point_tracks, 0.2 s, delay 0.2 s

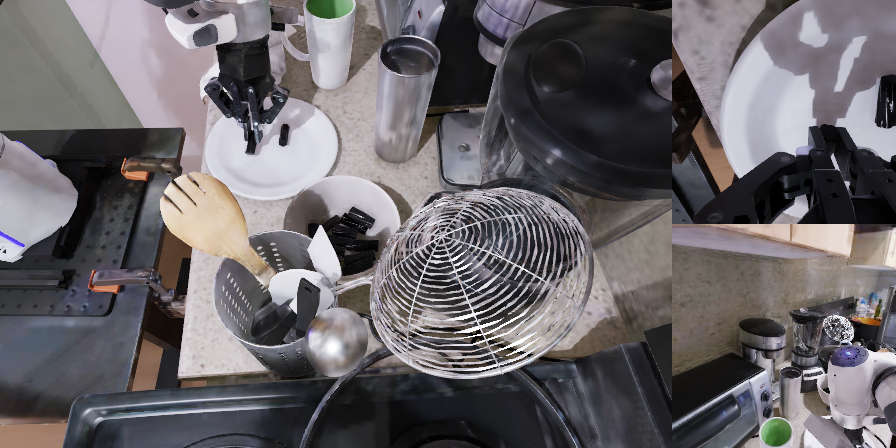R -138 -151 667, -5 65 76, 98 16 -7, 14. Camera 546, -1 -48 -88
0: (244.1, 64.2, 0.576)
1: (243.4, 131.6, 0.668)
2: (263.0, 134.4, 0.666)

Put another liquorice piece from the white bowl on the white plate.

0: (243.0, 64.8, 0.577)
1: (248.0, 132.8, 0.669)
2: (259.7, 134.3, 0.667)
